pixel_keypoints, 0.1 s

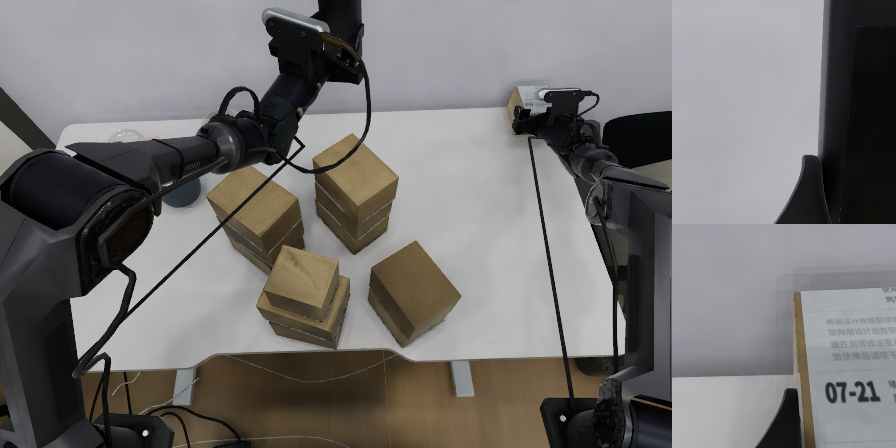R 456 -261 949, -3 -61 79, 100 -4 0, 69. L 3 -291 611, 46 -82 34, 89 39 -25, 62. Camera 770, -3 -48 -88

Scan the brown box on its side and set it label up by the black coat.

R720366502683333502711332502 L463292500522216504483198497
